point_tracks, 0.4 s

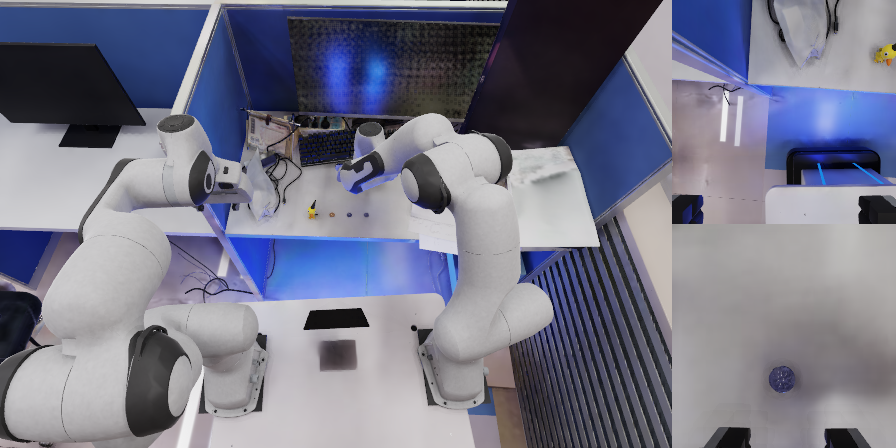R 102 -146 1303, 1 46 89, 100 -2 0, 36. L -305 -45 932, 1 53 85, 100 -2 1, 78. Camera 1115, -1 -49 -87
0: (366.5, 163.0, 1.197)
1: (356.7, 183.6, 1.303)
2: (372.1, 183.3, 1.303)
10: (203.0, 176.8, 0.831)
11: (236.6, 206.3, 0.932)
12: (198.8, 207.2, 0.932)

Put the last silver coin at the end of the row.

0: (364.3, 161.5, 1.233)
1: (354.9, 182.5, 1.337)
2: (369.9, 182.0, 1.338)
